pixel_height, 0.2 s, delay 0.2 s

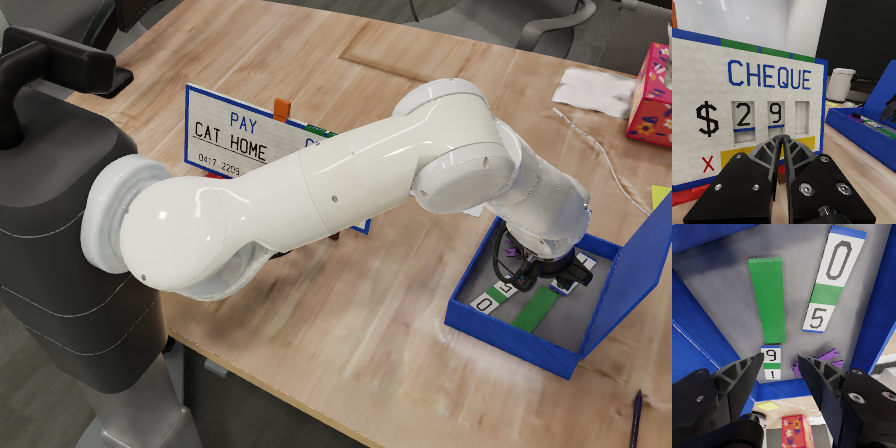R 365 919 719, 28 92 27, -71 0 71, 42. L -35 895 862, 76 20 62, 65 -11 -76, 0. Camera 1009, 0 74 67, 100 0 0

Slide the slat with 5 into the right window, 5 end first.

R494281100492508510499 L316202114
